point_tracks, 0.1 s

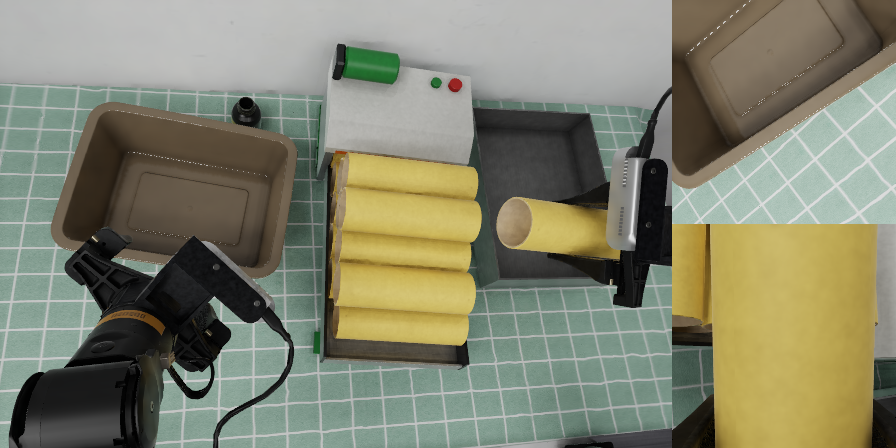R 254 6 531, -60 -6 80, 8 -100 -1, 53. L -175 58 483, -17 -23 96, 67 69 28, 100. Camera 733, 17 -32 -93
0: (692.5, 237.5, 0.435)
1: (561.0, 261.6, 0.532)
2: (566.7, 196.4, 0.531)
10: (136.7, 334.7, 0.368)
11: (207.7, 318.4, 0.500)
12: (116.6, 241.2, 0.466)

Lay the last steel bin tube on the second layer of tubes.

0: (694.7, 242.8, 0.393)
1: (548.2, 256.0, 0.487)
2: (557.3, 195.9, 0.485)
10: (136.7, 334.9, 0.368)
11: (207.6, 318.8, 0.500)
12: (116.5, 241.3, 0.466)
